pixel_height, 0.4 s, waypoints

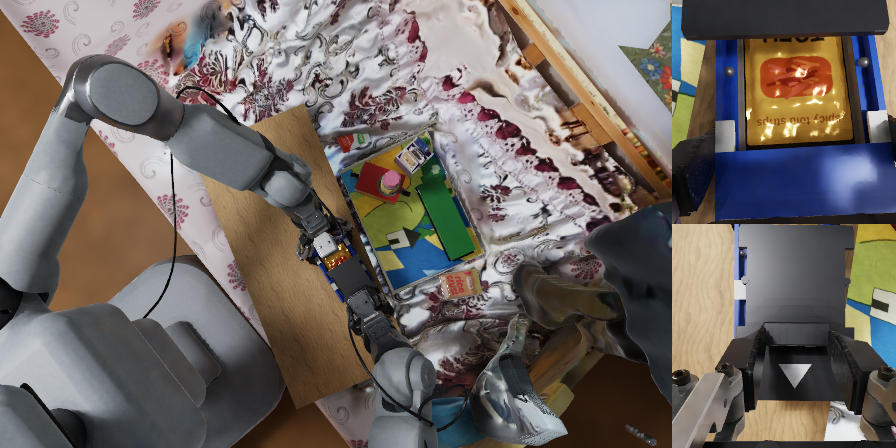R 37 1208 -96, -18 91 38, 85 -5 52, 40. L -23 1284 -7, 28 85 -45, -84 -1 -54, 88. Camera 1390, -1 100 5, 100 1 0

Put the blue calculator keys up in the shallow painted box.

R357290175498499503460 L334253106500500500460
